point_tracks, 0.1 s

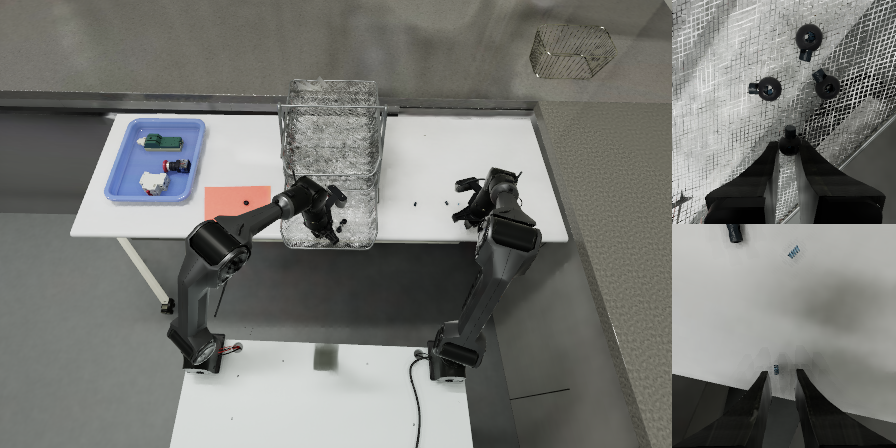R 394 -1 1085, -1 47 88, 96 -24 14, 17. L -44 23 1032, 7 43 90, 64 67 -37, 14. Camera 978, 0 -48 -88
0: (486.2, 201.9, 0.980)
1: (465.4, 225.1, 1.083)
2: (477.0, 222.0, 1.088)
10: (315.0, 212.4, 0.924)
11: (324.0, 236.5, 1.025)
12: (316.4, 228.1, 1.038)

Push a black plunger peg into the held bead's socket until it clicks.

0: (486.2, 202.0, 0.979)
1: (465.5, 225.1, 1.083)
2: (476.8, 222.1, 1.088)
10: (315.0, 212.4, 0.924)
11: (325.6, 238.1, 1.023)
12: (314.9, 226.4, 1.041)
